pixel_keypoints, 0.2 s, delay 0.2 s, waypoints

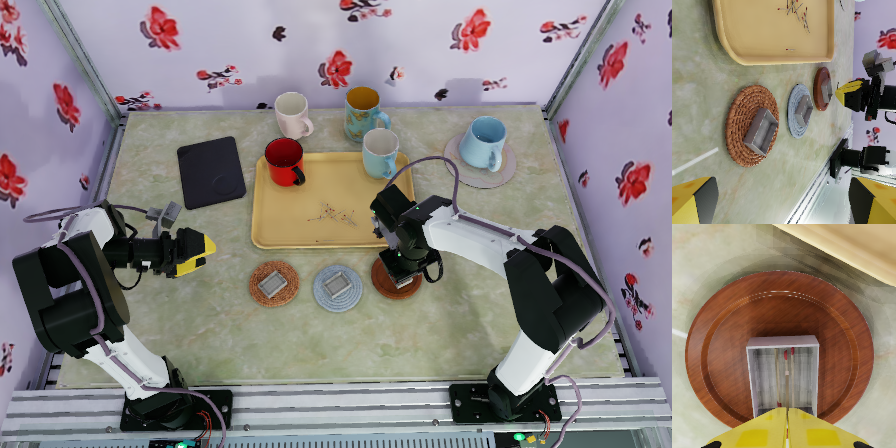R 139 98 994, -2 43 90, 89 -41 21, 0. L -257 60 936, 85 6 52, 49 -40 -77, 68. Camera 955, 0 -51 -86

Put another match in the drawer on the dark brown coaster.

R576539503561575502568570501 L304545500377534498363558502
